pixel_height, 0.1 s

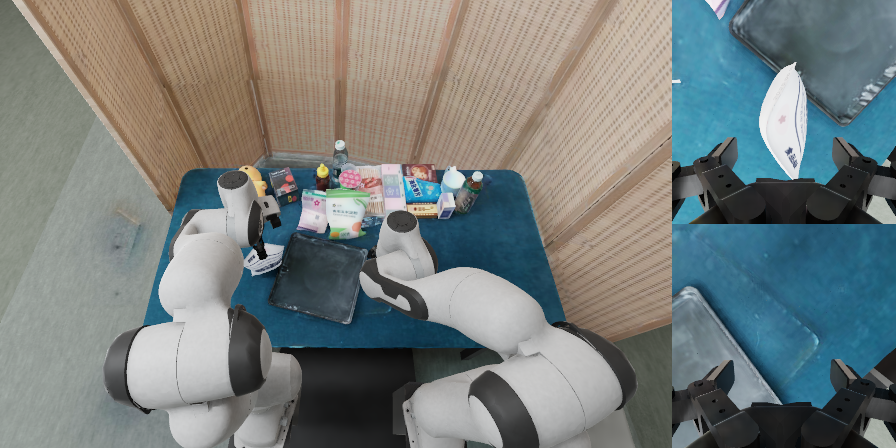R 164 1032 422, 2 100 0, 68 -1 -74, 85. L -231 995 506, 0 100 -1, 43 -1 -90, 85. Camera 1193, 1 86 51, 100 -1 0

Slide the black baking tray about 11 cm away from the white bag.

R373277122499479501500 L258245192499496499500
